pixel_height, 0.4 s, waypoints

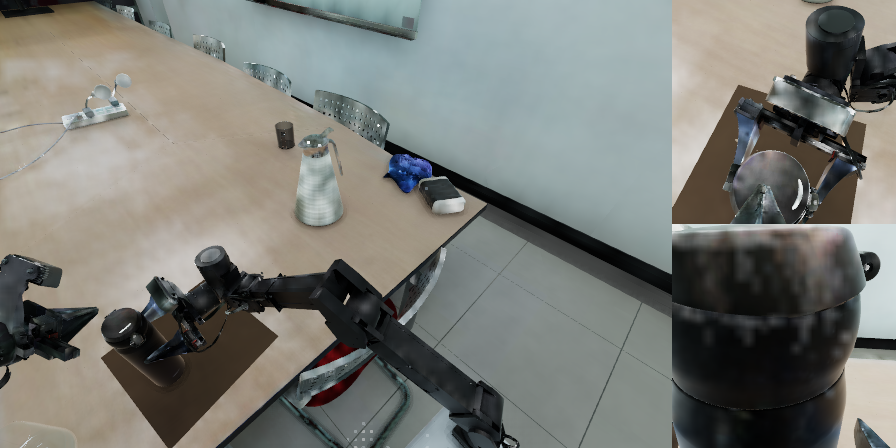R -364 563 274, -71 4 -70, -70 1 71, 84. L -376 421 248, 29 60 75, 94 -1 -35, 0. Camera 696, 0 69 73, 100 0 0

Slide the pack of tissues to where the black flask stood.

R163328135499500499504 L052324310510480497573
